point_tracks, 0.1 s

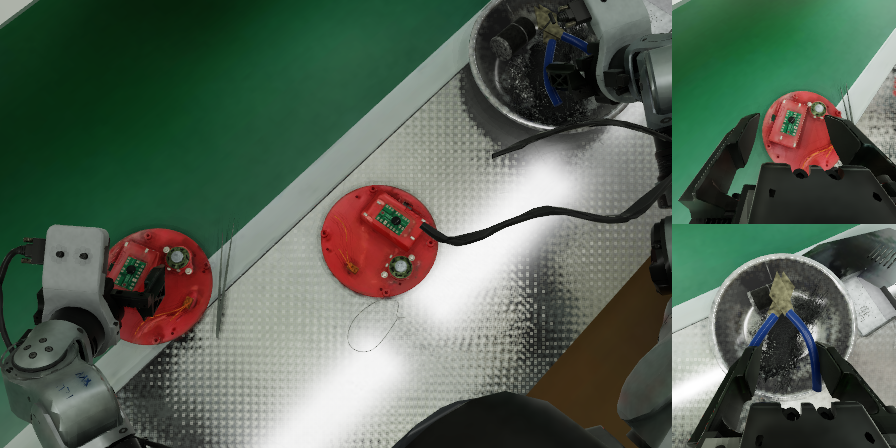R 262 -171 764, -17 -24 96, 95 -30 10, 56. L -215 45 703, 9 -45 89, 99 9 -5, 74. Camera 729, 0 -32 -95
0: (641.2, 70.8, 0.650)
1: (544.5, 77.1, 0.761)
2: (608.3, 58.0, 0.768)
10: (70.3, 340.2, 0.597)
11: (167.4, 273.5, 0.701)
12: (75.5, 264.6, 0.706)

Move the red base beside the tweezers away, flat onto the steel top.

0: (640.8, 70.7, 0.652)
1: (563.0, 71.1, 0.765)
2: (592.1, 62.5, 0.768)
10: (67.3, 341.8, 0.599)
11: (163.7, 275.0, 0.704)
12: (71.5, 266.2, 0.708)
